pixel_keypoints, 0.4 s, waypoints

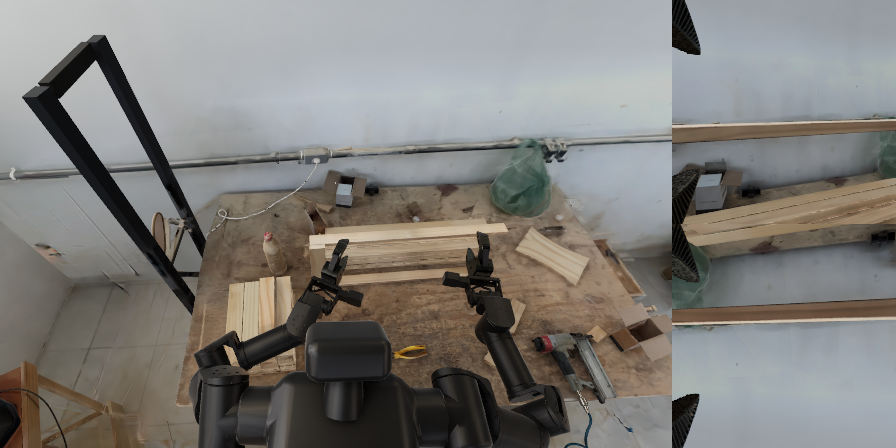R 492 43 1230, 10 -77 63, 1 -63 -77, 95. L 45 69 1208, 42 -69 59, -2 64 77, 95. Camera 1308, 1 -63 -78

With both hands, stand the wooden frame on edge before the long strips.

R651570447640539452651509448 L500578445515551450516521446
